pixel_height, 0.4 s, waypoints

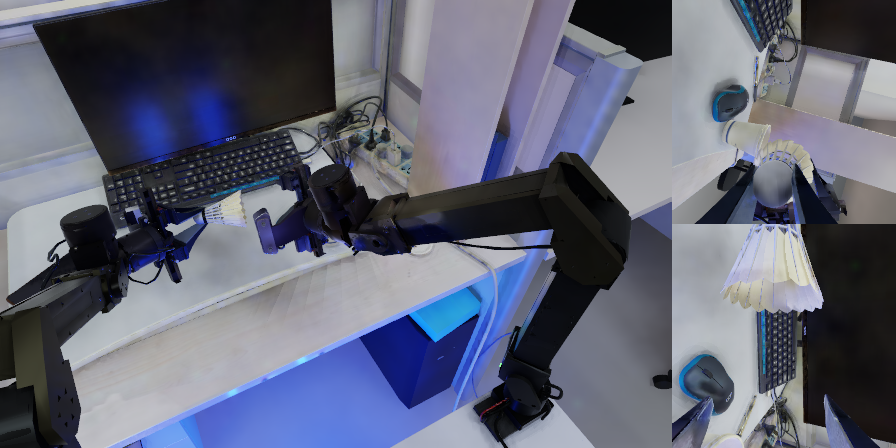R -91 545 580, -63 38 67, -17 -92 36, 74. L -235 553 552, 63 17 76, -11 -95 31, 25. Camera 688, 0 72 70, 100 0 0

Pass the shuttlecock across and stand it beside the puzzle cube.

R307189139466528496490 L155211139501500565497
